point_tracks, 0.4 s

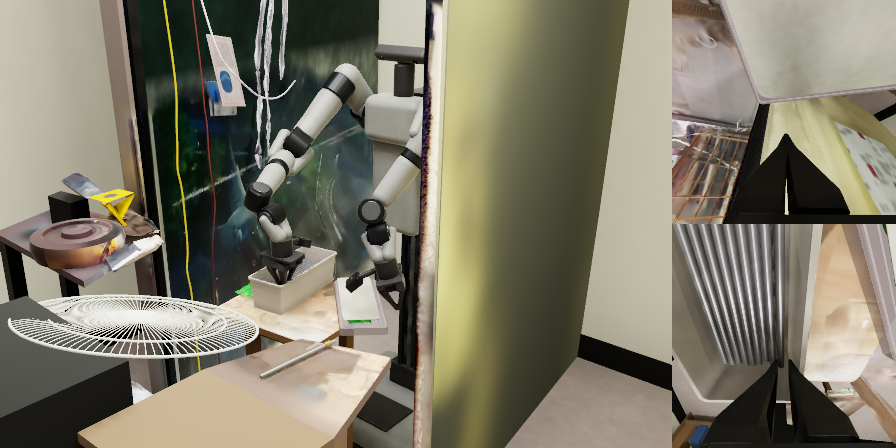R -138 159 1825, 1 93 37, 85 19 -49, 12. L 154 204 1740, 27 90 35, 6 -38 93, 0. Camera 853, 0 -94 -34
0: (281.8, 242.9, 1.780)
1: (278.4, 283.4, 1.833)
2: (288.5, 286.3, 1.817)
10: (385.6, 263.6, 1.699)
11: (397.4, 303.8, 1.750)
12: (397.5, 307.7, 1.731)

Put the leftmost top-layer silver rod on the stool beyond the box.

0: (282.7, 243.2, 1.783)
1: (281.9, 284.1, 1.833)
2: (288.1, 285.8, 1.824)
10: (385.6, 263.6, 1.699)
11: (397.3, 303.8, 1.750)
12: (397.5, 307.7, 1.731)
